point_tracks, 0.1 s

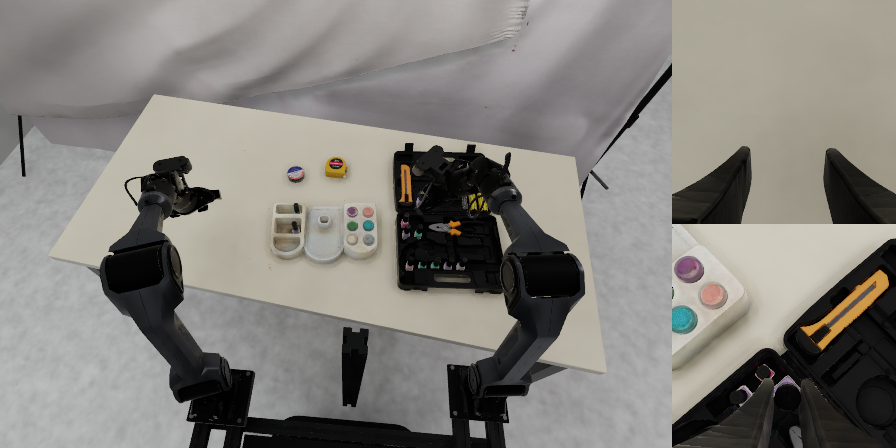R 219 -74 973, -33 9 94, 72 -62 31, 14. L -358 -41 994, -8 17 98, 97 -22 11, 39. Camera 962, -2 -51 -86
0: (454.9, 185.0, 0.861)
1: (420.5, 197.9, 0.968)
2: (429.4, 189.6, 0.979)
10: (178.6, 196.2, 0.876)
11: (205.4, 205.0, 0.998)
12: (181.5, 210.1, 0.991)

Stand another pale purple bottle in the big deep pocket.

0: (451.3, 172.6, 0.819)
1: (417.4, 185.2, 0.928)
2: (422.9, 180.2, 0.934)
10: (178.7, 196.3, 0.876)
11: (205.5, 205.0, 0.998)
12: (181.4, 210.1, 0.991)
